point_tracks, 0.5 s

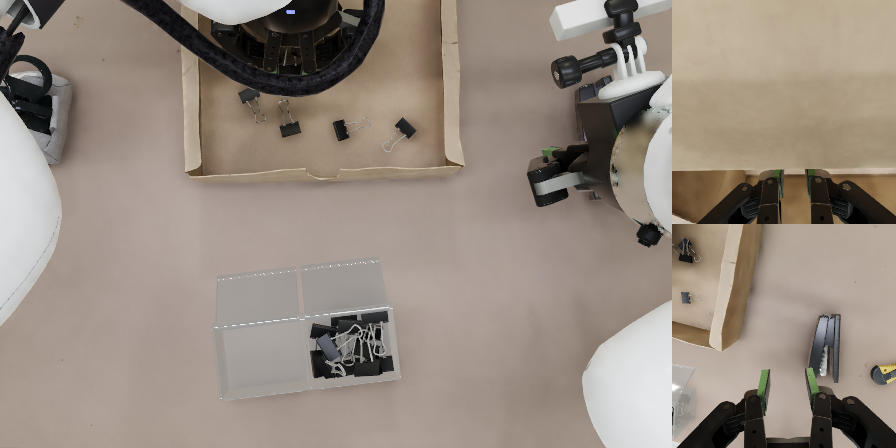R 200 -59 680, -7 -13 99, 94 -33 2, 36. L -43 -136 772, -6 40 92, 100 3 6, 24. Camera 805, 1 -3 -100
0: (644.1, 161.0, 0.562)
1: (547.9, 163.7, 0.680)
2: (611.5, 141.0, 0.681)
10: (291.5, -6.4, 0.662)
11: (313.4, 78.3, 0.773)
12: (266.0, 76.6, 0.771)

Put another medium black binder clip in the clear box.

0: (644.1, 160.8, 0.562)
1: (548.3, 163.5, 0.680)
2: (611.1, 141.1, 0.681)
10: (317.6, 79.4, 0.576)
11: (329.5, 105.1, 0.696)
12: (305.6, 105.5, 0.696)
